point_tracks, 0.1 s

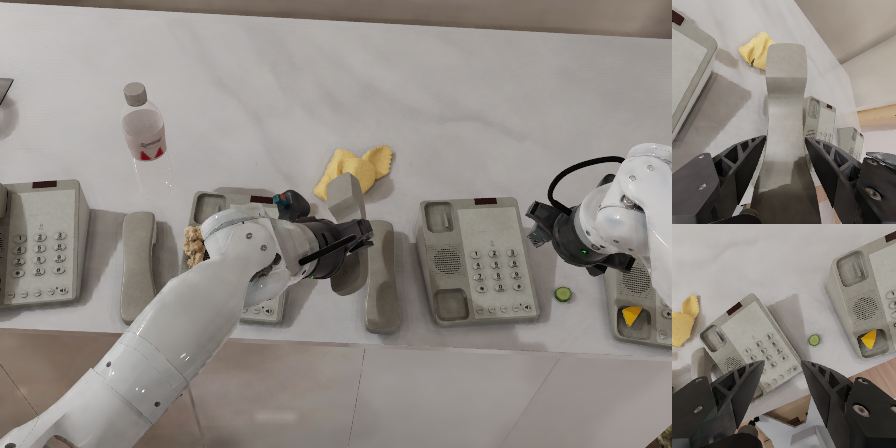R 311 39 923, -6 26 96, 86 51 -9, 43. L 26 35 939, 49 -1 87, 79 -42 -45, 46. Camera 862, 5 -63 -77
0: (590.7, 229.6, 0.808)
1: (534.4, 239.8, 0.926)
2: (573.6, 262.4, 0.921)
10: (309.9, 252.5, 0.835)
11: (372.0, 239.1, 0.924)
12: (335.9, 257.0, 0.954)

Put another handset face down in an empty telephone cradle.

0: (589.0, 223.7, 0.792)
1: (522.9, 231.5, 0.906)
2: (560.8, 255.2, 0.908)
10: (308.0, 252.3, 0.828)
11: (364.7, 240.8, 0.920)
12: (354.7, 247.2, 0.931)
